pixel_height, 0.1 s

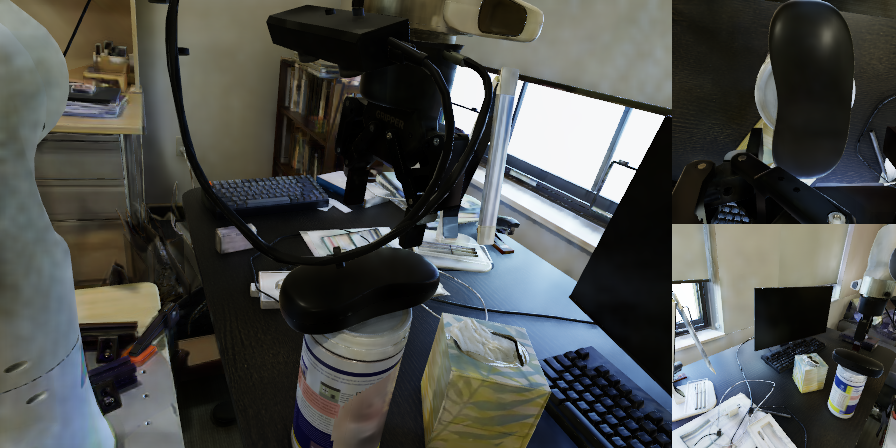R 64 172 372, 0 100 0, -50 0 86, 88. Camera 467, 6 43 90, 99 -13 0

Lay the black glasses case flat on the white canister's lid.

R377209312500500501500
